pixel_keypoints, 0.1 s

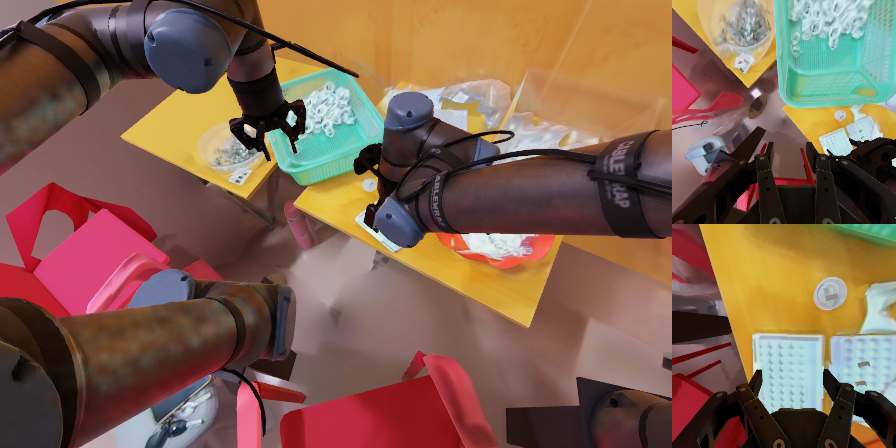R 127 -10 755, 2 56 83, 75 -56 36, 87. L -113 -148 623, 12 52 84, 95 -30 6, 51. Camera 657, -12 -52 -85

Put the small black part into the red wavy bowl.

R562450492542516492570482489 L426315500461385500429398500
